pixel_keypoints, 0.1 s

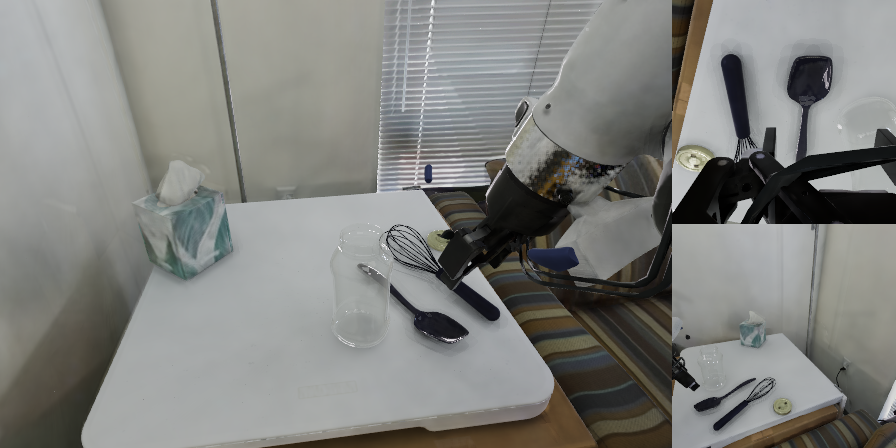R 168 59 500, -18 64 75, -85 29 -44, 73. Camera 453, -2 -86 -51

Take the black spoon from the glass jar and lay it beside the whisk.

R683472501657551499608587503
